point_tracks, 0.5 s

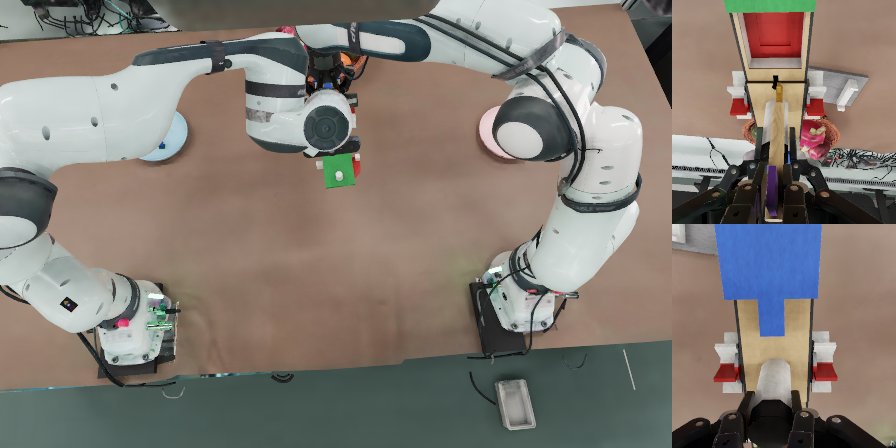R -15 -307 992, 9 56 83, 99 -13 -2, 31. L -21 -293 922, -1 -42 91, -99 14 5, 13. Camera 1121, -1 -34 -94
0: (324.6, 58.7, 0.893)
1: (320.1, 103.2, 0.992)
2: (340.0, 100.5, 0.991)
10: (326.7, 106.6, 0.814)
11: (320.2, 99.9, 0.923)
12: (334.0, 97.8, 0.922)

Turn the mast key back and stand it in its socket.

0: (325.1, 60.2, 0.897)
1: (326.6, 103.6, 0.996)
2: (334.5, 102.5, 0.996)
10: (328.2, 104.8, 0.812)
11: (324.5, 98.1, 0.921)
12: (333.0, 96.9, 0.920)
